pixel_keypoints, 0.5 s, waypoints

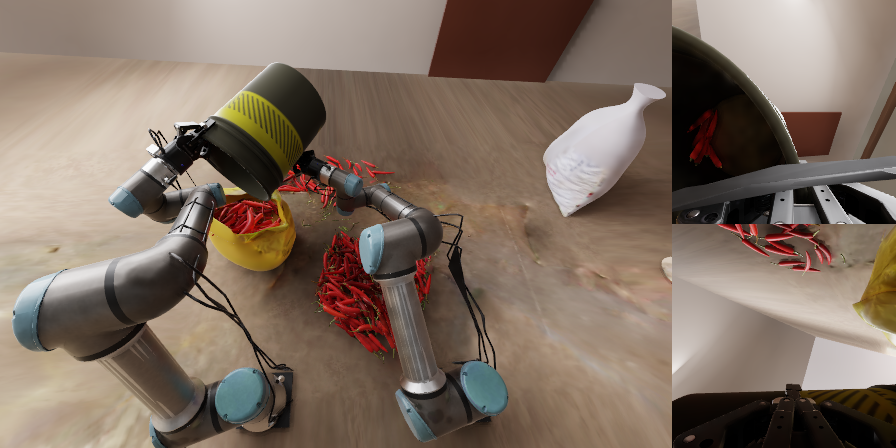R -182 -270 1049, -82 -44 36, -55 78 -29, 0. L -357 -284 750, 56 -77 31, -13 -45 -88, 8. Camera 985, 0 -62 -79

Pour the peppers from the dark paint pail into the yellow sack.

R477411480455392480452398482 L341409502368358494372366485
